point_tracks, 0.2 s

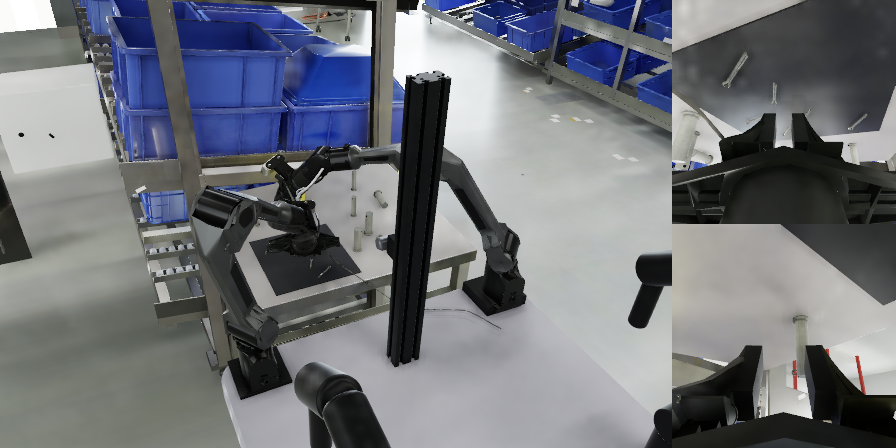R -163 -48 1501, -58 48 66, -44 49 -75, 30. L -74 68 1377, 0 32 95, -100 4 -2, 15. Camera 870, 0 -83 -56
0: (299.6, 182.5, 1.422)
1: (280.2, 201.6, 1.520)
2: (270.4, 210.4, 1.482)
10: (303.5, 237.1, 1.264)
11: (298.9, 252.1, 1.377)
12: (313.3, 251.5, 1.377)

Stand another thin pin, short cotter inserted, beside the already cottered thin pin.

0: (322.9, 175.4, 1.425)
1: (308.2, 194.3, 1.532)
2: (295.1, 202.7, 1.495)
10: (305.7, 239.1, 1.265)
11: (301.9, 251.2, 1.381)
12: (316.7, 251.3, 1.380)
